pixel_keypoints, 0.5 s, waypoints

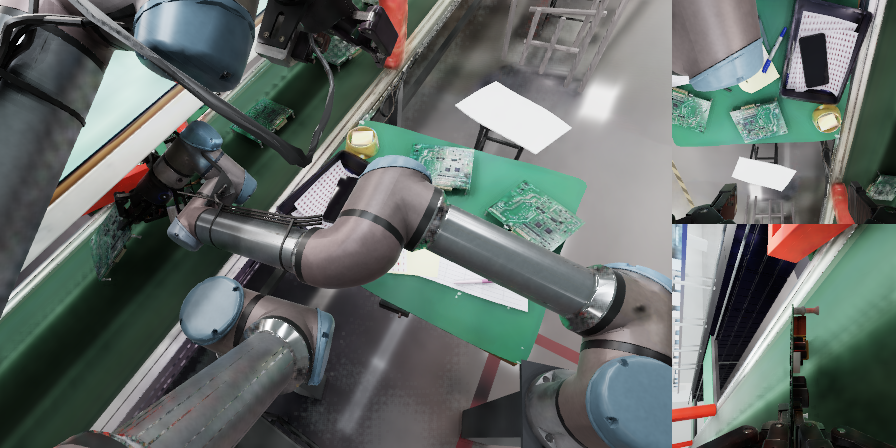R -504 1 828, -73 62 28, 52 23 83, 5. L 26 -245 495, 38 5 92, -84 -40 37, 88. Camera 750, -12 -52 -84

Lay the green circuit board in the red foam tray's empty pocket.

R328439504295485508302487501 L482164500487233500551258500
